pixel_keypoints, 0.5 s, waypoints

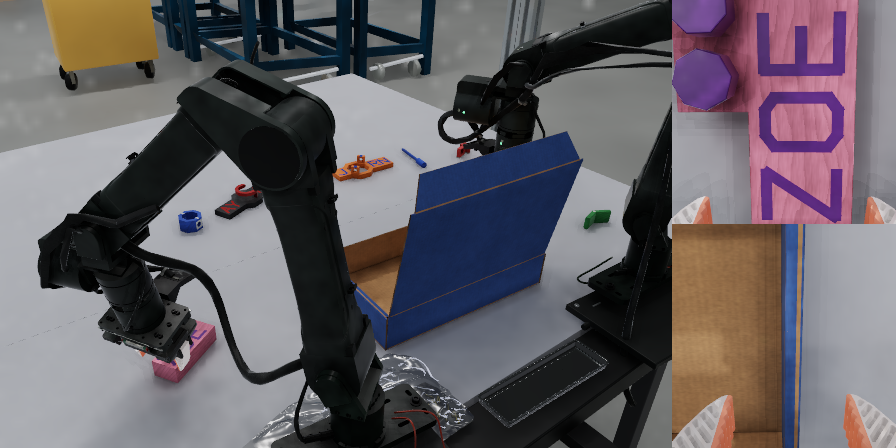R 291 -35 1062, 1 85 53, 85 -28 44, 45. L -240 180 845, 7 71 70, 92 23 -33, 61. Camera 625, 0 -86 -51

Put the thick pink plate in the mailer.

R676375500652478499681461501 L308630521362721517312695519
